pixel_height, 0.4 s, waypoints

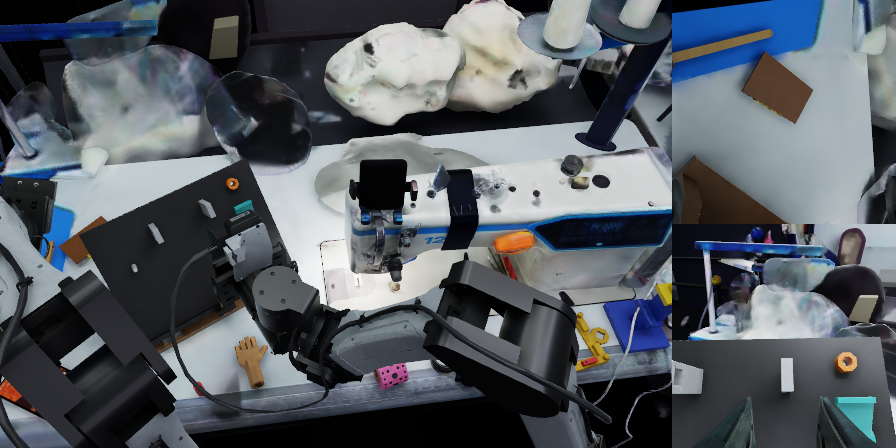R -157 633 437, -55 -1 84, 84 0 55, 33. L -424 648 444, -15 83 53, 10 -52 85, 98. Camera 820, 0 81 58, 100 0 0

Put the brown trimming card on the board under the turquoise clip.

R224233185500500499501 L060226133468530515501
